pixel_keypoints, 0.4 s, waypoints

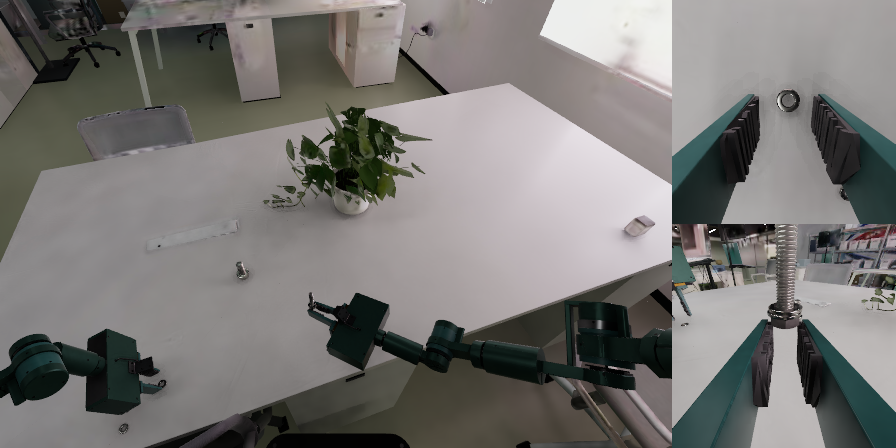R -50 212 790, -87 -25 43, 48 -66 58, 16. L -438 375 764, 22 56 80, 44 67 -60, 35. Base. Camera 853, 0 -66 -75

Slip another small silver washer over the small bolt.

R522656497476633503481623491 L281721510319750511318721505
